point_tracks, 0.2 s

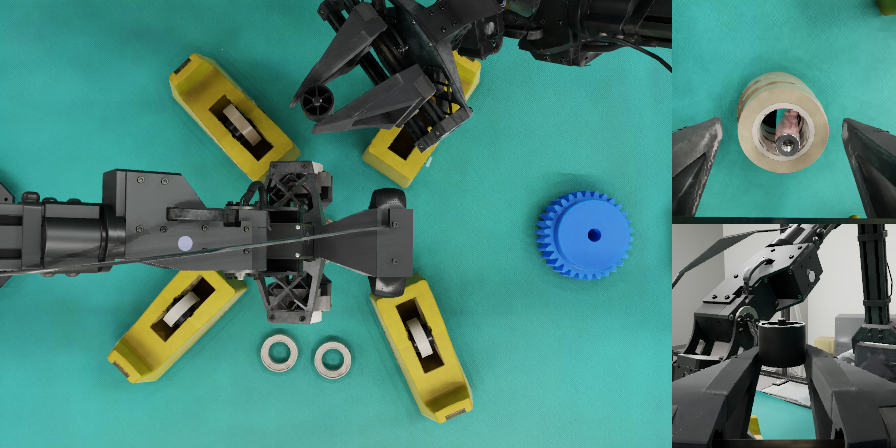R -13 -92 491, -75 53 -39, -58 -81 3, 22. L -22 19 678, 23 3 97, -1 100 -3, 65. Camera 722, 0 -2 -100
0: (427.9, 40.6, 0.538)
1: (335.5, 127.0, 0.490)
2: (303.9, 83.4, 0.491)
10: (279.6, 240.5, 0.561)
11: (315.1, 281.4, 0.676)
12: (316.2, 201.8, 0.679)

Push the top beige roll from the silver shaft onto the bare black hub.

0: (427.8, 40.5, 0.537)
1: (327.2, 115.5, 0.490)
2: (312.1, 94.7, 0.491)
10: (277.5, 240.3, 0.563)
11: (312.8, 281.1, 0.678)
12: (313.7, 201.9, 0.681)
